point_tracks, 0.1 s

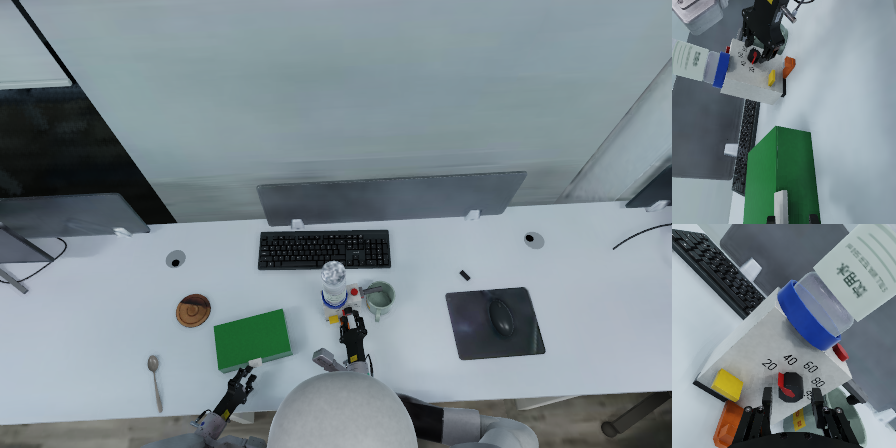R 42 276 1191, -12 -79 60, 67 -51 -54, 38. L -242 423 1140, 44 -56 70, 14 82 56, 32. Camera 1252, -2 -50 -87
0: (356.4, 359.4, 1.119)
1: (343.8, 322.3, 1.206)
2: (357.4, 314.8, 1.175)
10: (222.0, 413.5, 1.056)
11: (251.7, 381.0, 1.155)
12: (246.9, 369.7, 1.125)

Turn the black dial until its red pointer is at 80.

0: (355.9, 356.1, 1.123)
1: (343.0, 319.3, 1.210)
2: (356.8, 311.6, 1.178)
10: (222.0, 413.4, 1.056)
11: (251.7, 381.0, 1.155)
12: (246.9, 369.6, 1.125)
